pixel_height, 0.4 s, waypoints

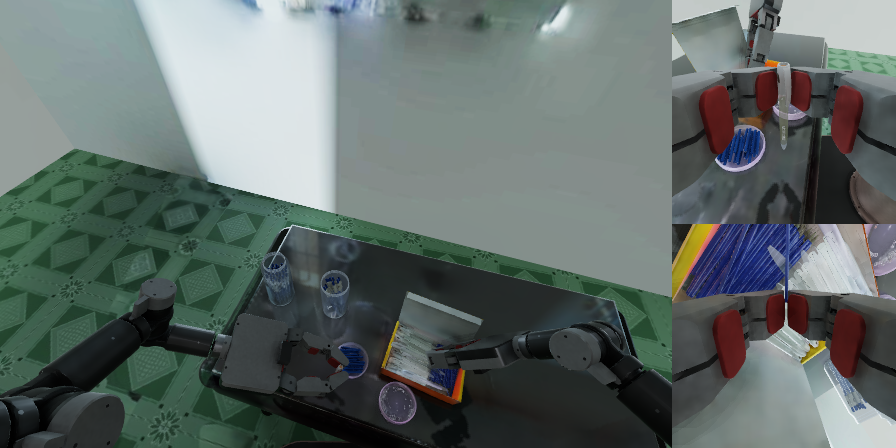R 266 888 319, -46 86 23, -85 -35 -38, 11. L 25 761 241, 93 37 -5, -6 1 -100, 13. Base. Camera 925, 0 74 67, 100 -1 0

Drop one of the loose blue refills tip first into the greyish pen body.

R432356038500500500499 L345372163499500500499 B500500500
